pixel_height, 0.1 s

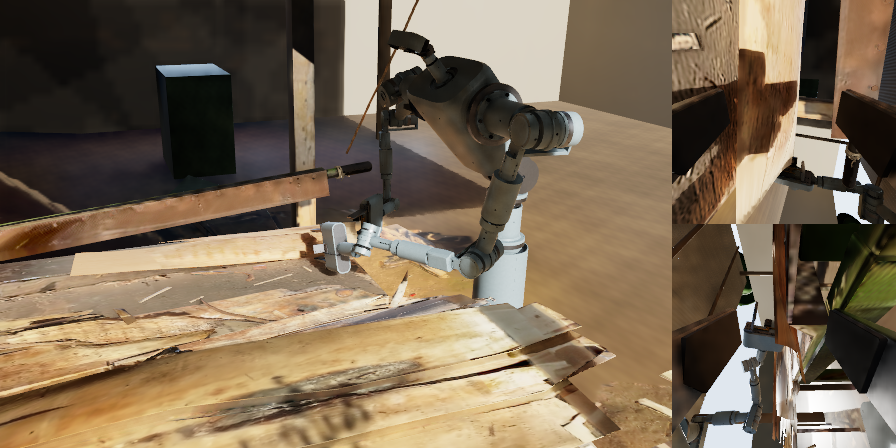R 60 855 2312, -59 2 -81, 1 100 2, 69. L -62 826 2068, -46 26 85, -13 -97 23, 88. Camera 906, 0 34 94, 100 0 0

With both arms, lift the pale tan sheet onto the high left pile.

R351227052500500500481 L317245077500500500500
